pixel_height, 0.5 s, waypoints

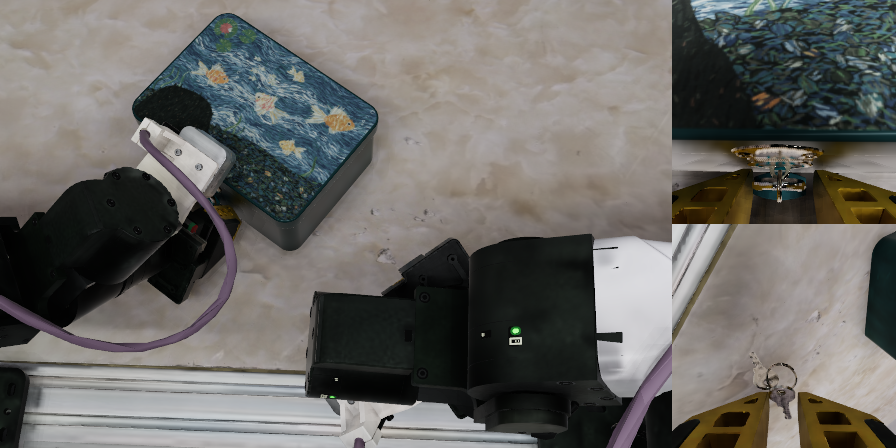R 74 617 180, -6 89 45, -57 -40 72, 12. L -112 690 291, 45 65 61, 80 1 -60, 28. Camera 709, 0 93 37, 100 0 0

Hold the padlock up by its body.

R436304092500501500488 L205205017499500501472
